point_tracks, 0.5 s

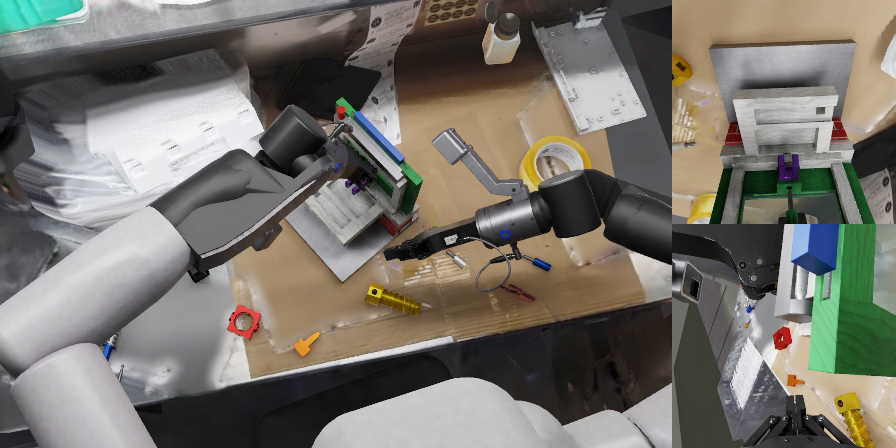R 80 43 982, -85 29 44, 39 -20 90, 0. L 41 -89 1004, 37 -5 93, -66 -72 23, 10. Camera 1099, 0 -30 -95
0: (468.9, 230.0, 0.930)
1: (389.1, 255.4, 0.973)
2: (393.5, 252.1, 0.991)
10: (333.1, 160.7, 0.893)
11: (357.0, 156.9, 1.008)
12: (370.5, 171.1, 1.001)

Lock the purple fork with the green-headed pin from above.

0: (468.9, 230.1, 0.930)
1: (389.1, 255.5, 0.973)
2: (393.5, 252.2, 0.991)
10: (333.5, 162.9, 0.899)
11: (359.6, 161.4, 1.013)
12: (368.5, 170.8, 1.008)
